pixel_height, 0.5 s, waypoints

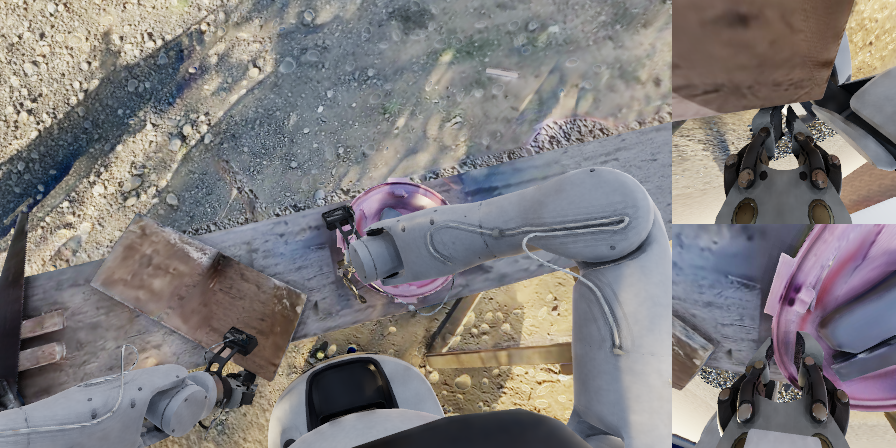R 40 861 166, -18 97 15, 91 10 40, 28. L -187 887 -121, 35 93 -5, 88 -35 -33, 0. Camera 904, 0 96 28, 100 0 0

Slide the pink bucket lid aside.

R353260043500500500472 L268373017501489499500
